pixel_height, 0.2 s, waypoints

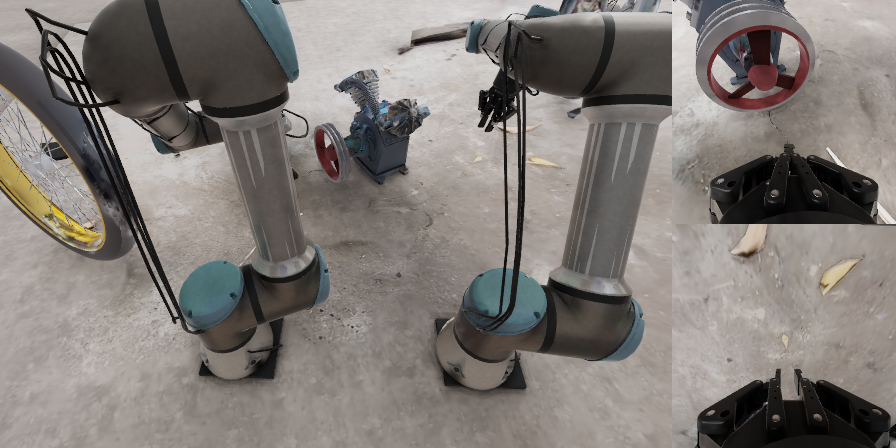R 438 620 978, -26 96 -14, 47 0 -89, 25. L -149 680 836, 44 90 6, 11 1 -99, 1. Camera 754, -2 73 68, 100 3 0

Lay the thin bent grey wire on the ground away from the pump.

R486126134500500500501 L292174073499489501499
